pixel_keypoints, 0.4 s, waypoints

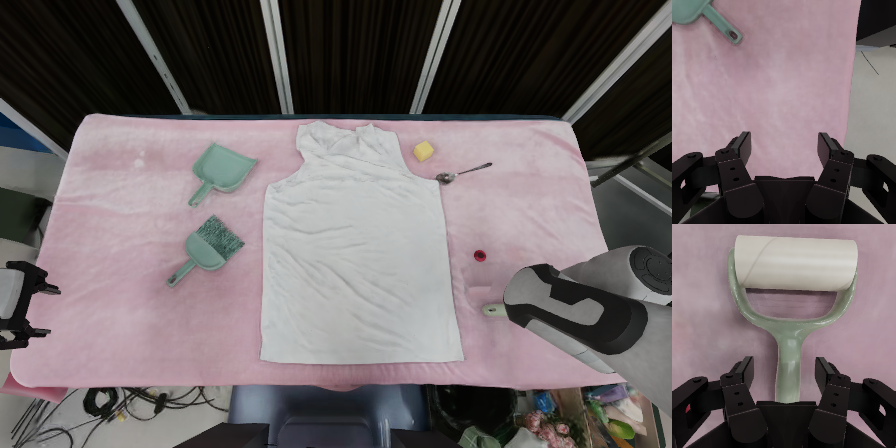R 423 177 780, 0 36 93, 1 93 -36, 55. L -512 154 636, 0 36 93, 1 93 -36, 60. Camera 851, 0 -36 -93

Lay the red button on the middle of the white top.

R722568460685560468692618463 L152613500
